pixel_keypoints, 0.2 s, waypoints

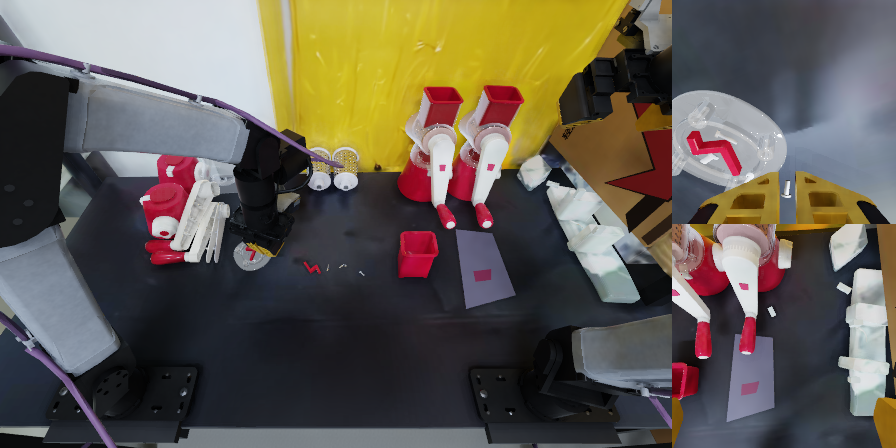R 361 -138 407, 1 23 97, 100 3 -2, 93. L -132 48 586, -5 67 74, 94 28 -19, 4. Camera 526, 1 -63 -78

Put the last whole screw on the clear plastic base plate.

R867240499 L412460480429528491421525490
